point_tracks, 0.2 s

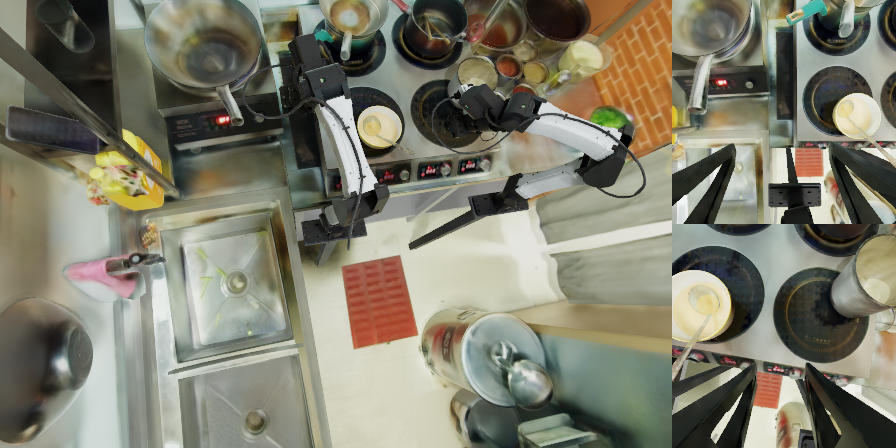R 366 -314 994, -23 -27 94, 93 -33 14, 51. L -70 -314 830, -17 -23 96, 98 -16 14, 98. Camera 1382, 10 -23 -97
0: (479.6, 121.2, 0.882)
1: (444.2, 125.7, 0.989)
2: (464.3, 119.2, 0.999)
10: (314.0, 95.3, 0.715)
11: (331.4, 100.1, 0.839)
12: (286.1, 105.0, 0.822)

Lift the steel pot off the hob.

0: (489.4, 112.6, 0.888)
1: (452.3, 118.3, 0.994)
2: (472.2, 112.4, 1.006)
